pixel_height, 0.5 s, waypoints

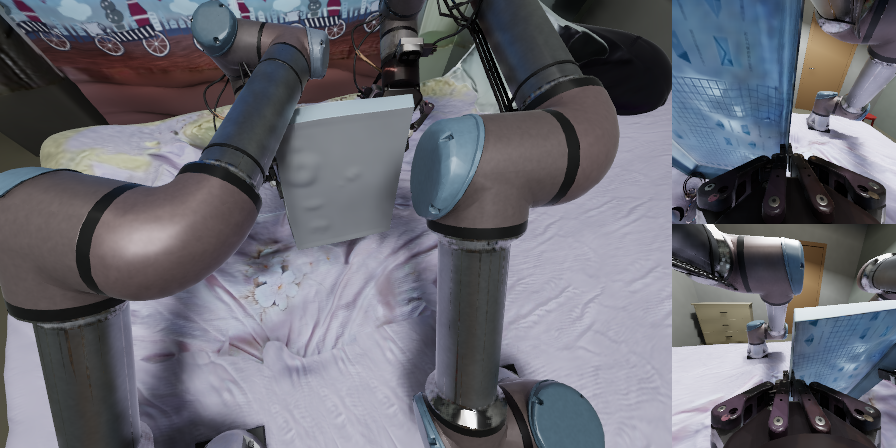R 135 483 392, 3 38 -92, -100 0 -3, 4. L -111 537 313, 28 39 -87, -93 -10 -35, 4. Camera 785, 0 91 41, 100 0 0

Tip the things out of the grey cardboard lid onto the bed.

R405143321497500499497 L282192270497500499497
